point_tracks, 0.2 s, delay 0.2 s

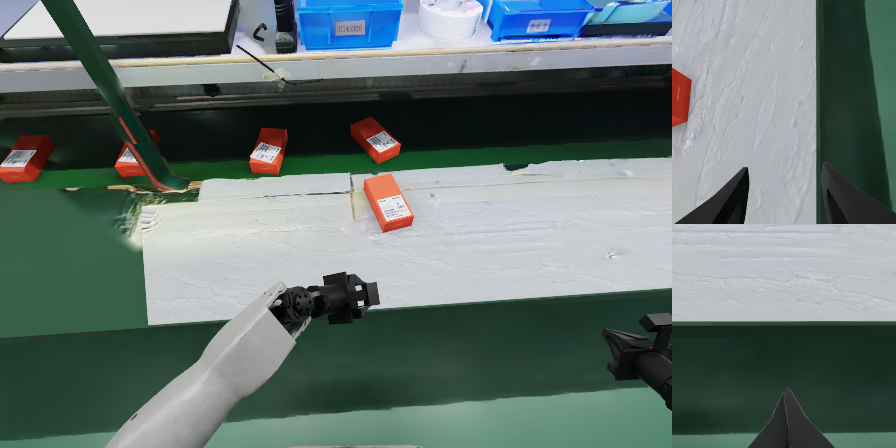R 573 233 699, -4 -30 95, 100 -6 2, 0. L 64 160 751, 70 7 71, 13 97 -22, 45. Base. Head 0 55. Camera 826, 0 -57 -82
0: (664.1, 377.1, 0.584)
1: (603.5, 335.0, 0.698)
2: (612.8, 334.4, 0.699)
10: (325.9, 299.9, 0.666)
11: (366.6, 309.5, 0.744)
12: (362.3, 280.5, 0.758)
base: (0.000, 0.000, 0.000)
head: (0.000, 0.956)

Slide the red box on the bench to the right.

0: (663.9, 377.2, 0.585)
1: (603.5, 335.1, 0.698)
2: (612.8, 334.5, 0.699)
10: (325.9, 299.9, 0.666)
11: (366.5, 309.3, 0.744)
12: (362.2, 280.6, 0.758)
base: (0.019, -0.006, 0.008)
head: (0.000, 0.958)
